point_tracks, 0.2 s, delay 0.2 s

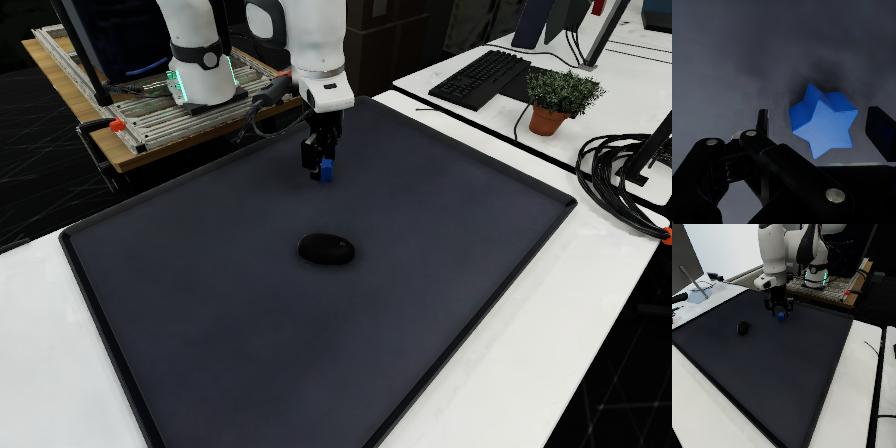R -26 -118 715, -3 69 72, 38 -66 65, 72. Camera 469, 3 -69 -72
0: (323.8, 114.7, 0.628)
1: (314.1, 180.2, 0.685)
2: (332.1, 155.9, 0.744)

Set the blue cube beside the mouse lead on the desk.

0: (323.1, 113.9, 0.628)
1: (317.7, 173.9, 0.698)
2: (327.8, 160.3, 0.731)
